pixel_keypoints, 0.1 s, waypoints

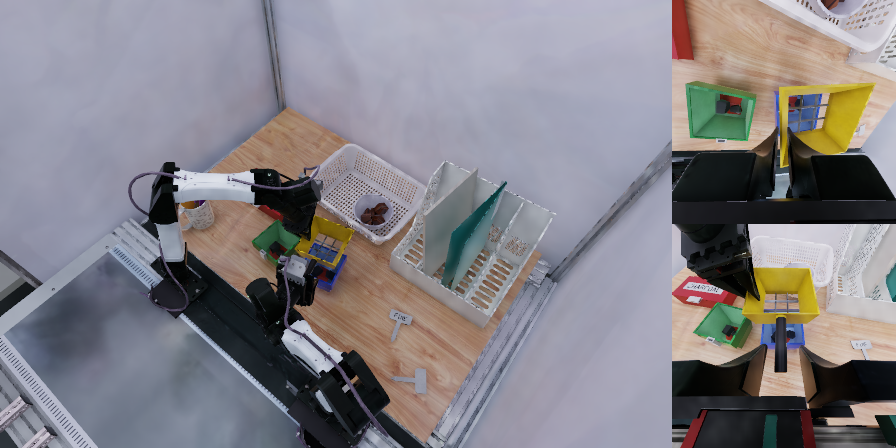R -81 142 1182, 42 -59 69, 90 35 -25, 49. L -84 30 1257, 36 30 88, 88 21 -42, 9. Camera 1235, 0 -55 -84

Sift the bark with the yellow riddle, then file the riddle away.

R450619509459563509485579508 L452496500474517502468514499
